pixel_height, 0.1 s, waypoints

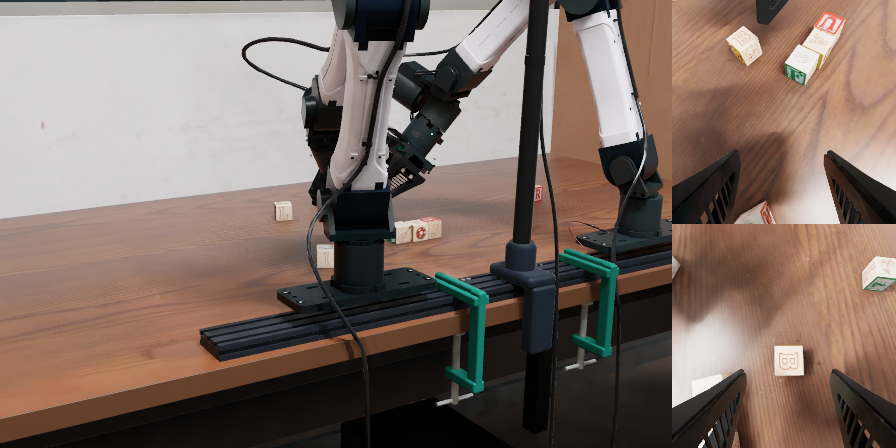R 74 334 1491, -61 77 -15, -30 -5 95, 61. L 38 339 1331, 26 74 62, 90 5 -44, 61. Camera 408, 0 26 97, 100 0 0

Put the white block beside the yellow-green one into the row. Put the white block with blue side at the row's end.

R371195066500498502501 L348216071501480499501
